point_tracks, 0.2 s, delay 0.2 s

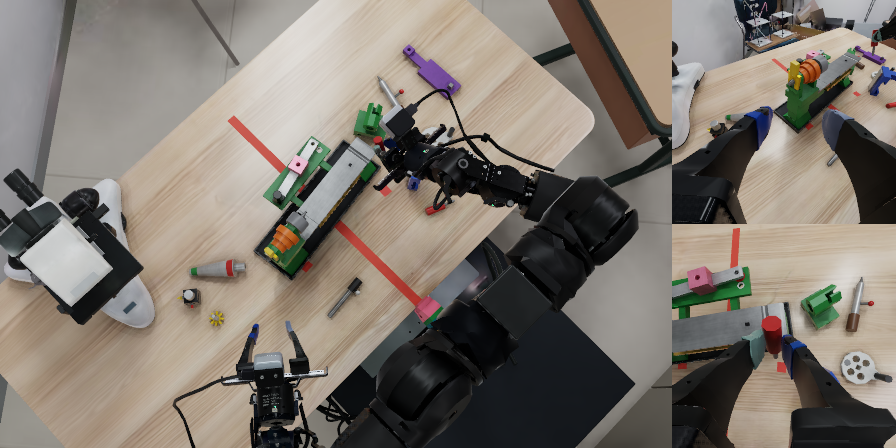R 83 -137 1302, -53 -27 80, 71 -65 25, 14. L -104 166 1175, -8 -89 46, 100 -8 2, 44. Camera 1402, 0 -23 -97
0: (424.6, 161.1, 1.206)
1: (375.7, 153.5, 1.298)
2: (389.0, 141.5, 1.306)
10: (275.1, 400.2, 1.120)
11: (291.7, 324.6, 1.175)
12: (252.2, 328.0, 1.174)

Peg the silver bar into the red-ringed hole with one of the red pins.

0: (397.2, 166.1, 1.223)
1: (347.3, 149.0, 1.302)
2: (354.6, 141.4, 1.307)
10: (274.9, 400.3, 1.120)
11: (291.6, 324.7, 1.175)
12: (251.9, 328.1, 1.174)
